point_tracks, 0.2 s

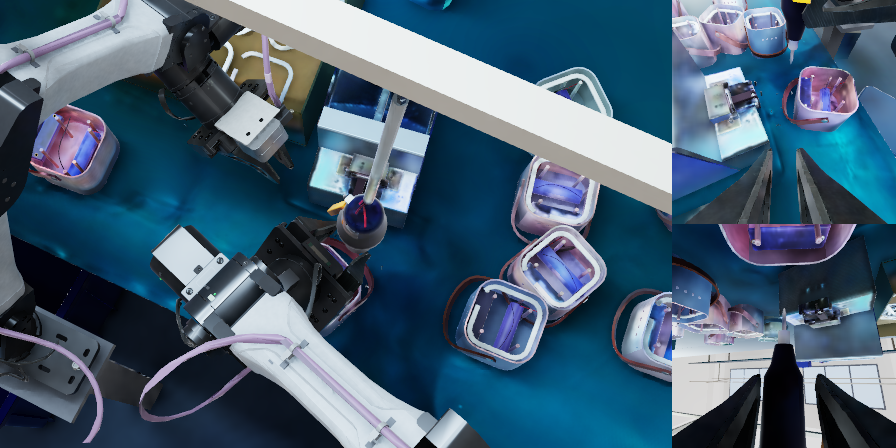R 10 23 942, 56 -38 74, -69 -71 15, 41. L -67 -66 1012, 61 66 43, -64 73 -22, 18. Camera 1090, 0 -25 -97
0: (277.6, 295.4, 0.853)
1: (365.7, 265.9, 0.937)
2: (326.2, 225.0, 0.946)
10: (206.2, 89.9, 0.961)
11: (266.4, 178.4, 1.008)
12: (288.0, 154.7, 1.016)

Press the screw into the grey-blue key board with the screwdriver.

0: (266.9, 305.4, 0.850)
1: (355.7, 275.3, 0.935)
2: (317.1, 235.2, 0.944)
10: (206.3, 90.0, 0.961)
11: (266.5, 178.5, 1.008)
12: (288.1, 154.8, 1.016)
